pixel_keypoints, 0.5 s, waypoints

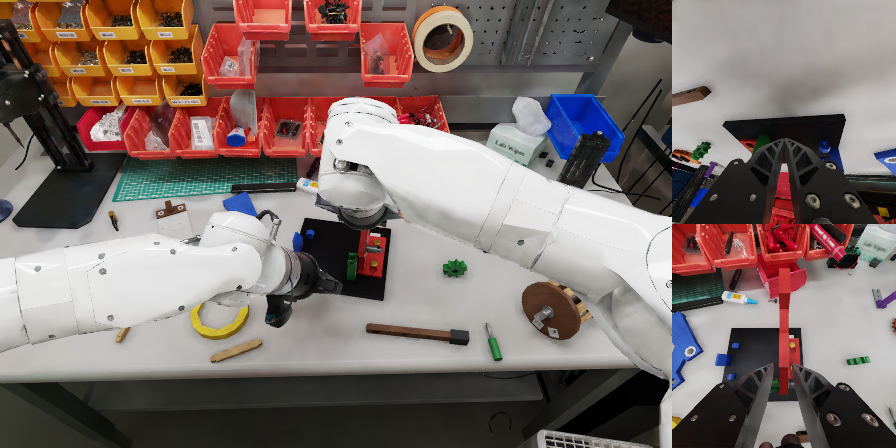R 50 -3 702, 10 21 97, 98 13 -12, 22. L -32 102 738, 31 22 93, -91 -22 35, 0. Camera 672, 0 -67 -74

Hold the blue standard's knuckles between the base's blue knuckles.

R526469498518493498539497499 L454566484475576487485579487
